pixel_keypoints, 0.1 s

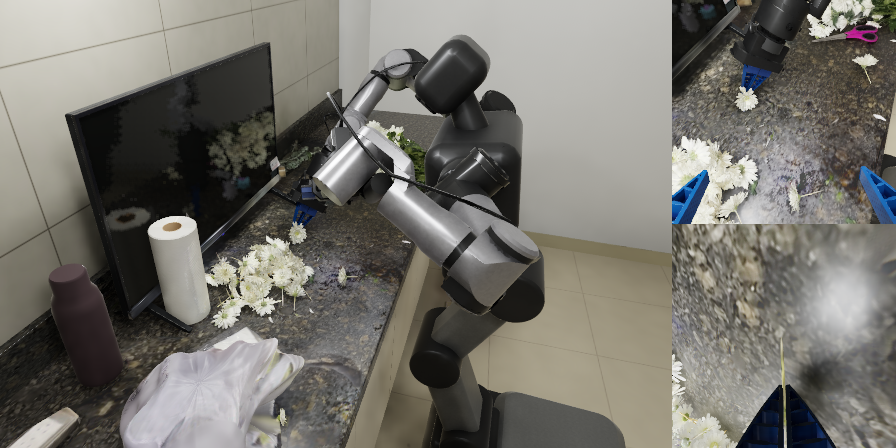R -116 17 1360, -46 89 5, 74 35 57, 1. L 5 -61 1023, -10 9 99, 99 -6 10, 101. Camera 720, 0 -87 -50

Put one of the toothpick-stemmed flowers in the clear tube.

R479450498458505500462508496 L509444500
